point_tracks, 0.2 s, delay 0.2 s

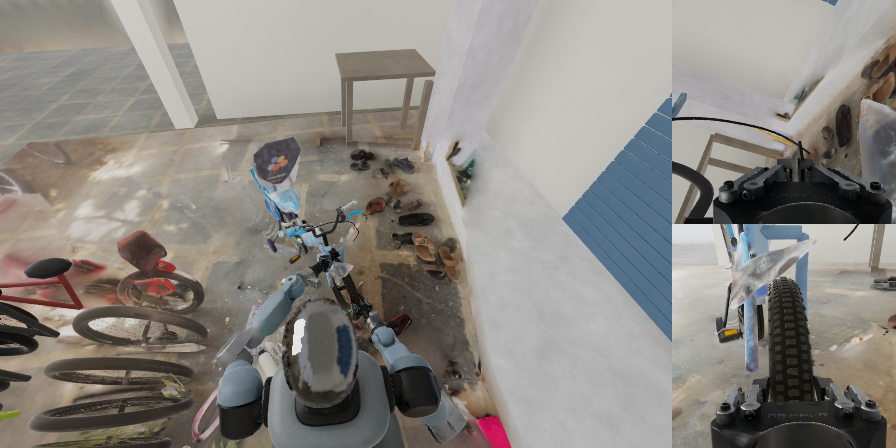R 102 386 1417, -36 -38 85, 92 -30 26, 45. L 7 152 1381, 66 -44 60, 15 87 47, 8. Camera 1670, -3 -67 -74
0: (365.7, 312.0, 1.314)
1: (349.7, 299.4, 1.408)
2: (360.8, 294.8, 1.425)
10: (321.2, 266.0, 1.308)
11: (337.8, 255.7, 1.387)
12: (337.0, 251.3, 1.374)

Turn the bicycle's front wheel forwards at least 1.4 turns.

0: (367.5, 321.7, 1.330)
1: (351.9, 309.5, 1.427)
2: (362.6, 305.0, 1.444)
10: (322.0, 263.0, 1.296)
11: (338.9, 251.6, 1.370)
12: (338.2, 248.4, 1.360)
